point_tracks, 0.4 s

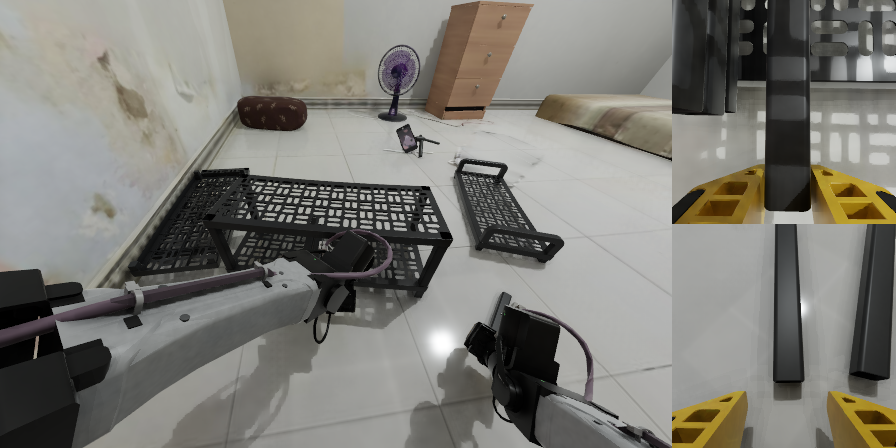R 346 263 477, 46 19 87, 74 46 -49, 45. L -11 164 510, 1 32 95, 100 6 -3, 22. Camera 547, 3 -76 -65
0: (505.7, 364.2, 0.373)
1: (478.1, 333.8, 0.493)
2: (510.9, 355.6, 0.461)
10: (329.3, 292.7, 0.396)
11: (340.2, 294.6, 0.509)
12: (322.4, 293.3, 0.510)

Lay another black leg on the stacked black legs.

0: (505.6, 364.3, 0.373)
1: (478.1, 333.8, 0.493)
2: (510.7, 355.5, 0.461)
10: (328.7, 291.6, 0.396)
11: (334.6, 293.2, 0.510)
12: (326.1, 292.6, 0.510)
